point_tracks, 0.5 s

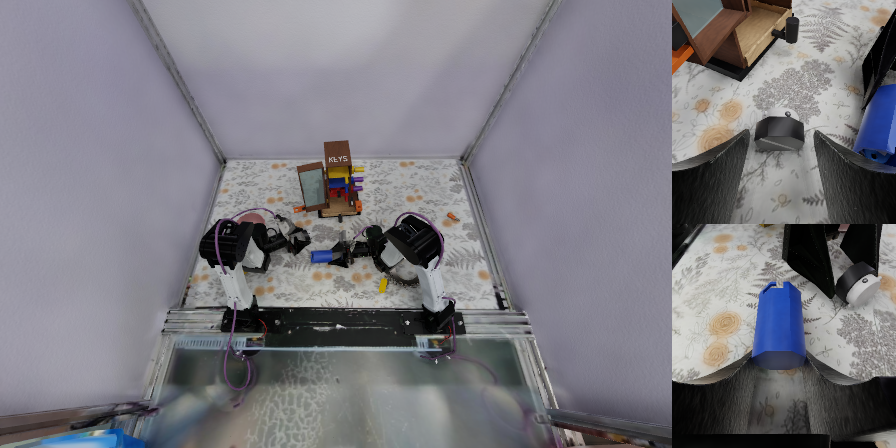R -19 125 1018, -99 11 11, -4 -86 51, 46. L -125 46 1052, 85 -36 39, 52 73 -45, 65. Camera 957, -2 -51 -86
0: (362.3, 253.6, 1.004)
1: (331.2, 264.8, 1.001)
2: (330.8, 248.9, 1.035)
10: (276.1, 247.6, 1.005)
11: (309.6, 243.9, 1.033)
12: (299.6, 227.8, 1.071)

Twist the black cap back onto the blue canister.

0: (362.8, 253.1, 0.997)
1: (331.3, 258.6, 1.006)
2: (331.1, 253.7, 1.016)
10: (276.5, 247.4, 1.007)
11: (307.5, 239.9, 1.044)
12: (302.1, 231.2, 1.065)
